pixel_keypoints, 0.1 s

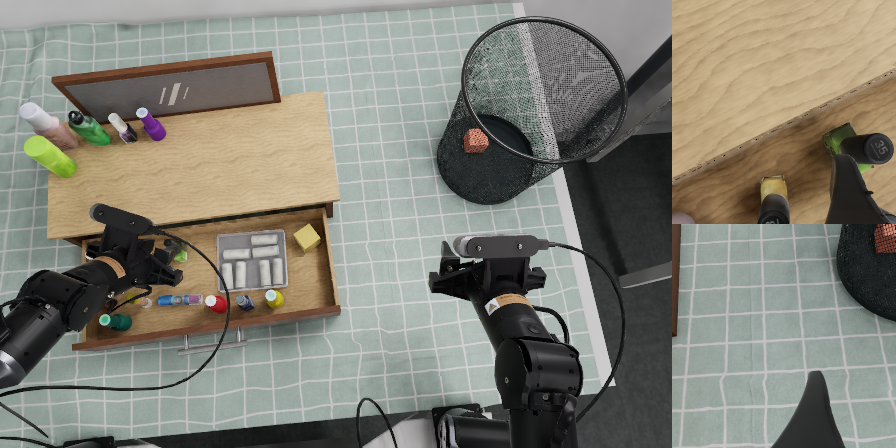R 184 35 645, -4 -48 87, 100 -4 3, 61. L -281 41 750, 16 -21 96, 94 32 -8, 31. Camera 842, 1 -28 -96

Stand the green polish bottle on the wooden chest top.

R664620500602540500663536500 L280573503342547502310529503
